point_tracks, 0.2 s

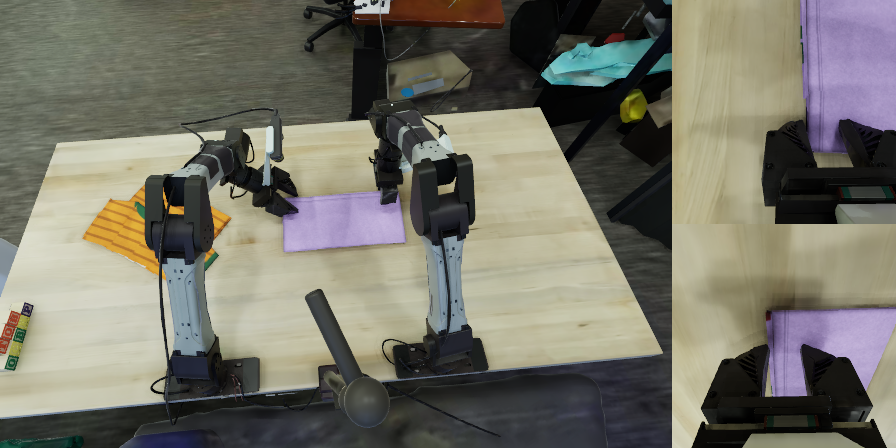R 124 -81 990, 2 53 85, 6 85 -53, 38. L -111 -66 985, 72 31 63, 8 85 -52, 40. Camera 851, -1 -48 -87
0: (385.6, 164.9, 0.888)
1: (380.1, 185.9, 1.005)
2: (382.9, 203.1, 0.974)
10: (257.2, 182.5, 0.910)
11: (295.3, 208.6, 0.969)
12: (294.7, 190.5, 1.000)

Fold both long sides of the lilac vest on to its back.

0: (385.5, 164.2, 0.895)
1: (380.0, 183.4, 1.013)
2: (382.2, 201.0, 0.985)
10: (258.8, 183.0, 0.915)
11: (296.3, 208.2, 0.978)
12: (295.5, 190.2, 1.007)
